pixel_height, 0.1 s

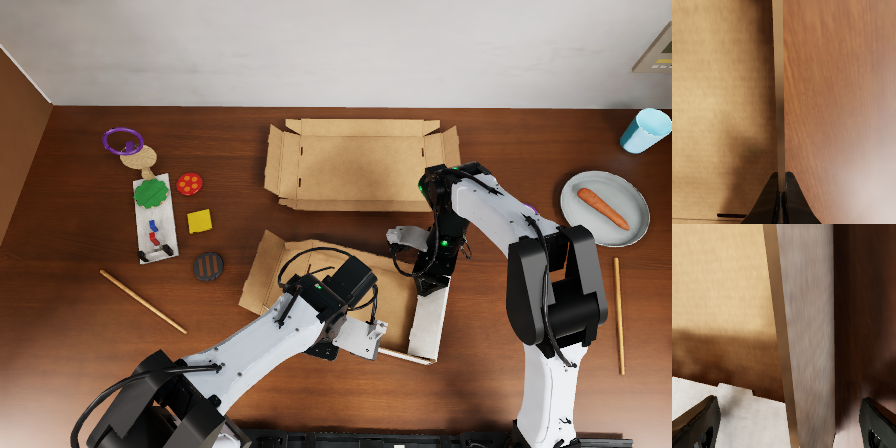R 171 834 266, -16 91 -38, 34 41 85, 69. L -29 814 155, 1 100 5, -26 5 -96, 3. Camera 868, -1 91 42, 100 1 0

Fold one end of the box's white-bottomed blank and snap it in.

R431279034509511493510 L325334053501499501497
